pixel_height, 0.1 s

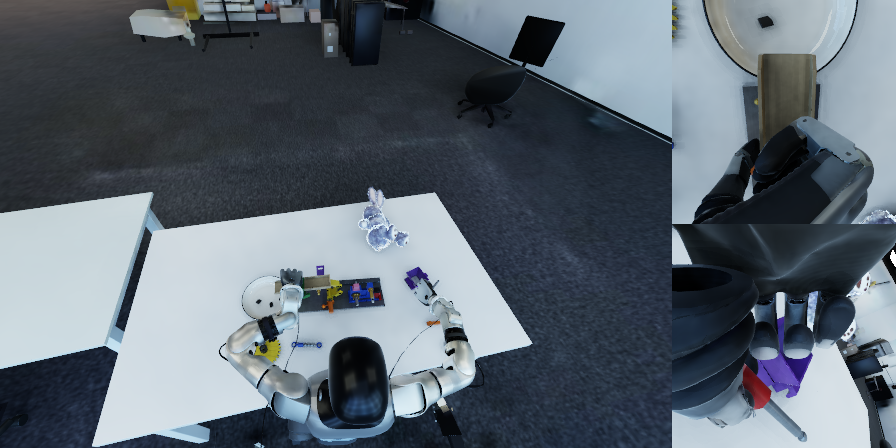R 367 972 511, 54 74 40, 73 -18 -66, 16, tips 7 -82 133, 7 -110 131, 13 -77 86, 27 -80 86, 39 -82 70. L -126 867 481, 4 98 19, -8 -18 98, 42, tips 6 66 136, 2 121 135, 10 78 86, 25 81 82, 38 84 71. Camera 1011, 1 75 66, 100 -2 0

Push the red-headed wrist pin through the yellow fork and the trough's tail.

R429292043501501501484m500500500r500500500 L295286143500500500458t500500500i500500500m500500500l500500500
